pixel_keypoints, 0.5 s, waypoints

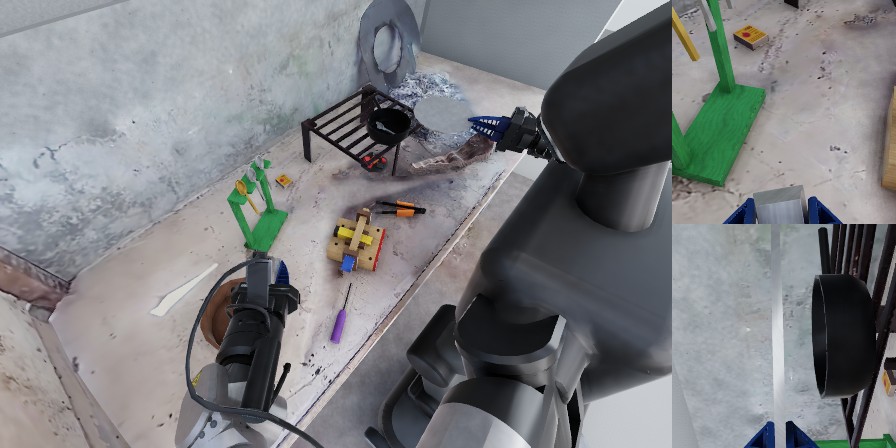R 379 -282 825, -90 -36 25, 0 58 82, 4. L -127 90 619, 2 -53 85, 100 3 -1, 22. Camera 750, 0 -57 -82

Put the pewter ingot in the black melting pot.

R680367500636345504635352496 L493514613507469587499467589
